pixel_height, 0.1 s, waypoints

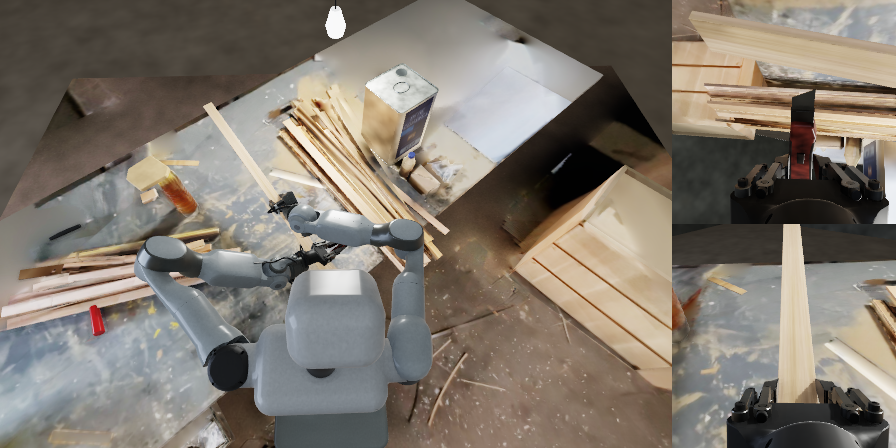R -260 1158 745, -48 59 65, 80 0 60, 43. L 13 1143 522, 77 40 50, -58 9 81, 28. Camera 1325, 0 88 47, 100 1 0

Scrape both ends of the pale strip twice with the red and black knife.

R275198167501499500457 L341245177500500500472
